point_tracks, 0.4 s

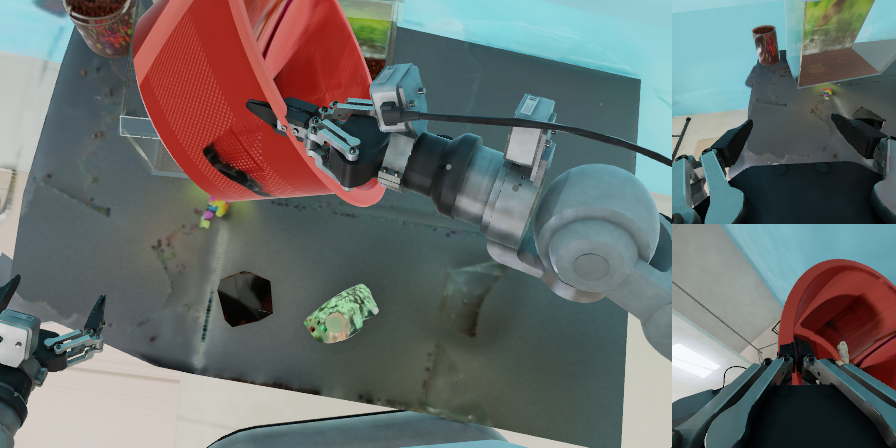R -66 -100 791, -91 -34 26, 42 -58 70, 5. L -325 73 1108, 18 -65 74, 98 22 -4, 100. Camera 1226, 0 -18 -98
0: (388.0, 150.9, 0.760)
1: (251.4, 113.4, 0.782)
2: (265.4, 99.0, 0.800)
10: (20.0, 361.4, 1.019)
11: (111.9, 296.0, 1.105)
12: (14.7, 273.9, 1.110)

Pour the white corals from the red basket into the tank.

0: (362.7, 139.1, 0.757)
1: (227.3, 98.5, 0.778)
2: (238.8, 87.5, 0.793)
